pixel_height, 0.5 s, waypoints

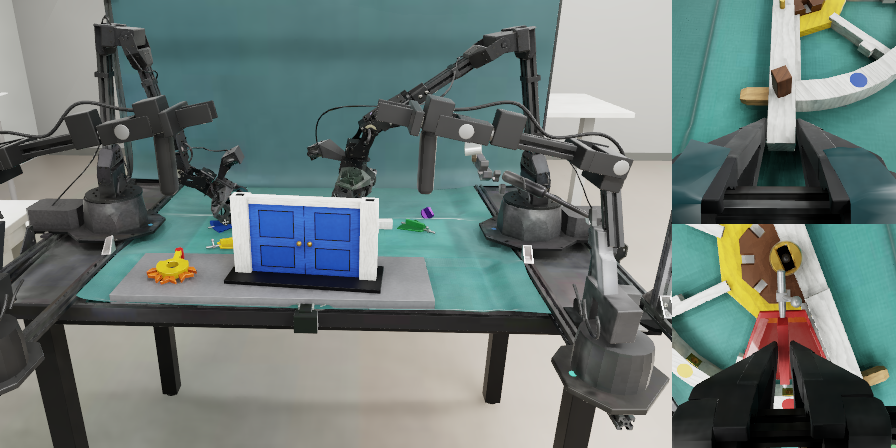R 30 435 1165, -18 98 8, 40 0 92, 6. L -178 464 1208, 83 56 -1, -1 0 -100, 19. Camera 477, 0 36 93, 100 0 0

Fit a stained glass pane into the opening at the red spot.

R352219034500500497494 L260222013500500500493
